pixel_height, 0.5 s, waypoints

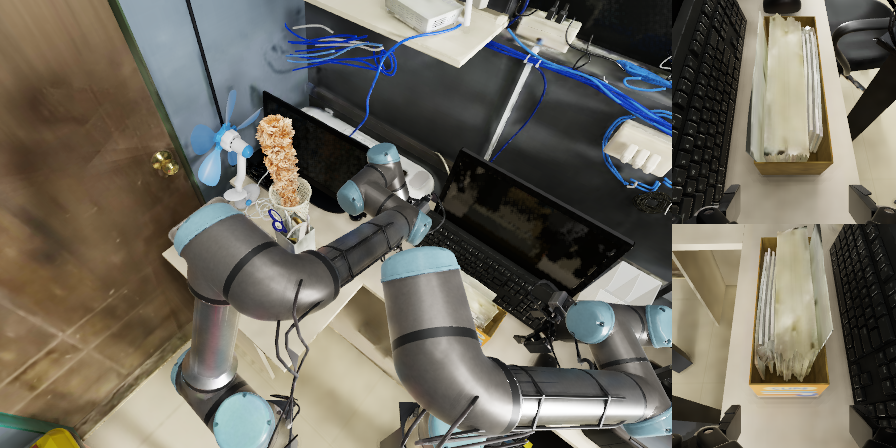R 499 930 329, -35 88 31, 66 0 75, 87. L 234 928 566, 35 89 -31, -66 0 -75, 87. Camera 1086, 2 82 57, 100 -2 0

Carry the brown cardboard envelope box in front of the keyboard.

done
